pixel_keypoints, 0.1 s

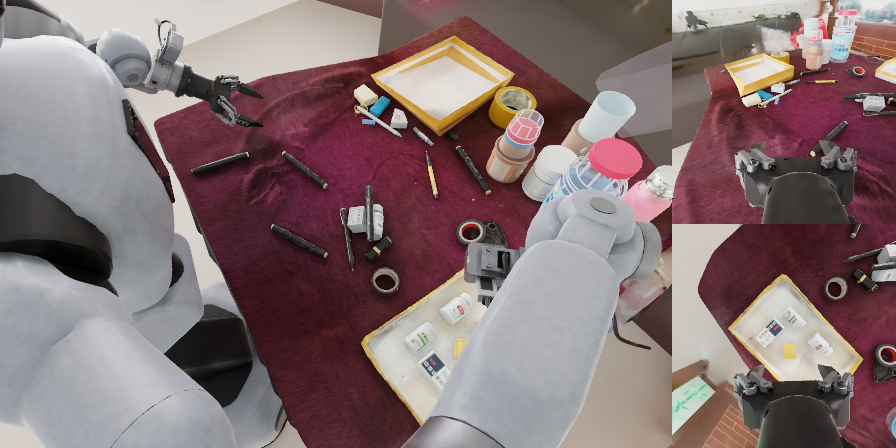R 238 169 649, 0 50 86, 15 -85 50, 89. L -176 -264 963, 82 22 53, 9 86 -49, 90. Camera 801, 0 -51 -86

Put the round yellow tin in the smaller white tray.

done
